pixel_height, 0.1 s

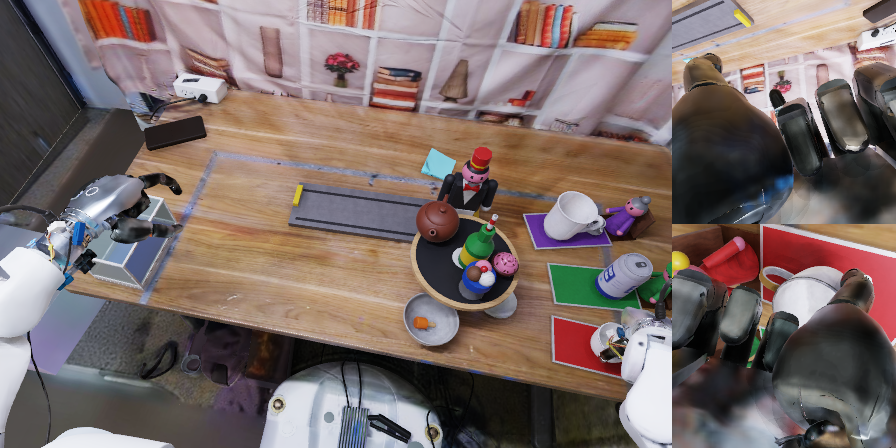R 551 822 247, -6 100 5, -77 -1 -64, 68, tips 37 -129 242, 35 -215 242, 36 -145 142, 59 -145 137, 72 -151 118. L -289 613 427, 46 83 31, -16 -27 95, 58, tips -50 140 227, -49 209 224, -21 160 127, 2 159 126, 18 171 111. Camera 884, 0 84 55, 100 0 0

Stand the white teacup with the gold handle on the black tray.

R613333109502486499456 L174211271500500500503t500500500i500500500
